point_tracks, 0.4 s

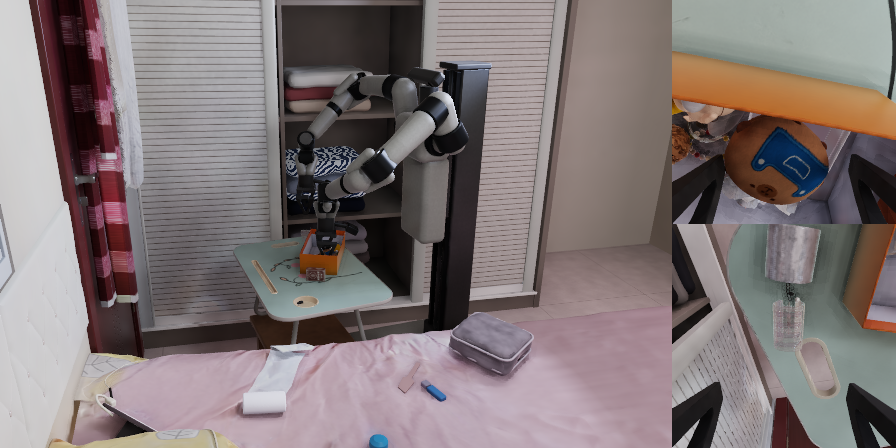R -112 -60 2261, -1 93 38, -1 38 -93, 78. L -35 103 2054, -1 95 33, 8 32 -94, 79. Camera 851, 0 -94 -34
0: (306.0, 177.7, 2.216)
1: (307.1, 203.6, 2.306)
2: (305.5, 212.7, 2.216)
10: (326.0, 220.9, 2.015)
11: (326.7, 259.6, 2.007)
12: (324.9, 248.9, 2.100)

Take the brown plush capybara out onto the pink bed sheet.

0: (306.0, 177.7, 2.216)
1: (307.0, 203.5, 2.307)
2: (305.5, 212.8, 2.215)
10: (326.8, 222.8, 2.019)
11: (327.3, 258.8, 2.034)
12: (326.3, 252.4, 2.086)
